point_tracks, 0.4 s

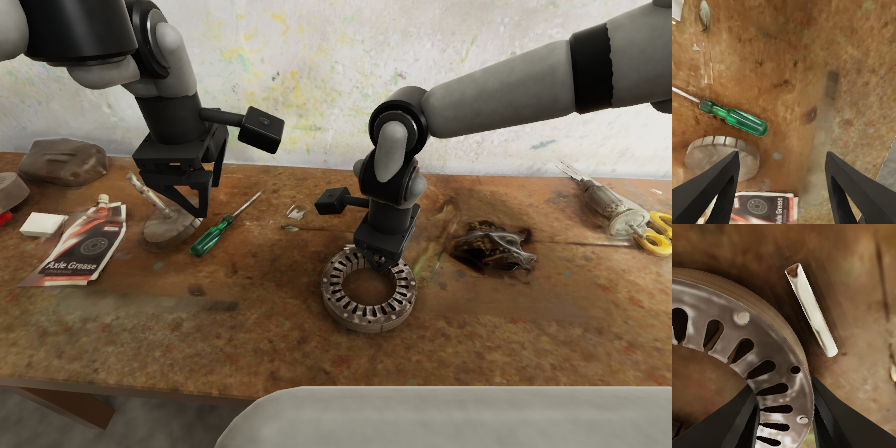R 74 56 532, 0 69 72, 45 -65 61, 31. L -166 -37 419, 0 69 72, 0 72 -69, 55. Base. Camera 434, 0 -70 -72
0: (390.8, 204.3, 0.445)
1: (375.9, 270.8, 0.516)
2: (387.7, 248.1, 0.547)
10: (170.4, 103.5, 0.333)
11: (196.2, 215.2, 0.393)
12: (212.6, 175.9, 0.445)
base: (0.000, 0.000, 0.000)

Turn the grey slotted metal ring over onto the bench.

0: (394.2, 202.6, 0.435)
1: (383.9, 263.9, 0.515)
2: (388.5, 254.8, 0.527)
10: (170.5, 103.5, 0.333)
11: (196.1, 215.5, 0.393)
12: (212.7, 175.7, 0.446)
